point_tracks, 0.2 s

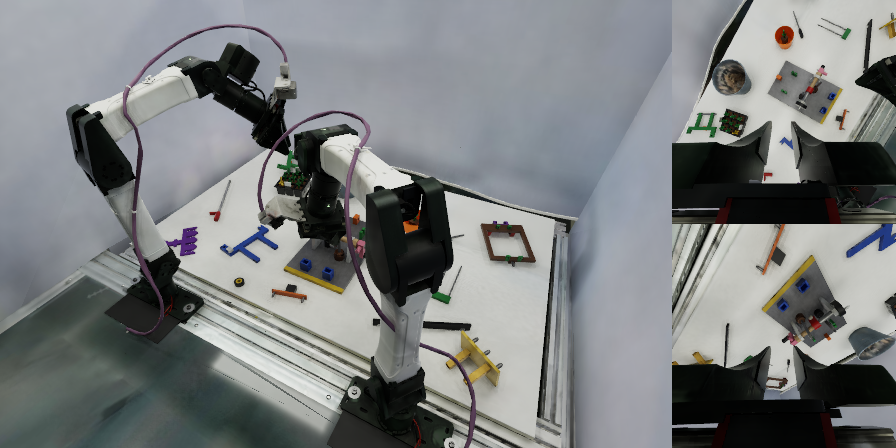R -13 25 775, -18 68 71, -33 -73 60, 36. L -122 -197 858, 79 40 46, 4 71 -70, 32. Camera 692, -1 -77 -63
0: (340.2, 195.6, 0.690)
1: (334.1, 244.6, 0.759)
2: (326.1, 226.0, 0.792)
10: (241.8, 118.0, 0.803)
11: (285.8, 150.3, 0.840)
12: (287.0, 138.6, 0.876)

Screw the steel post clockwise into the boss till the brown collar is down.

0: (333.8, 192.2, 0.714)
1: (333.5, 242.6, 0.775)
2: (321.7, 227.0, 0.809)
10: (225.2, 116.2, 0.796)
11: (274.4, 140.8, 0.843)
12: (272.2, 128.3, 0.876)
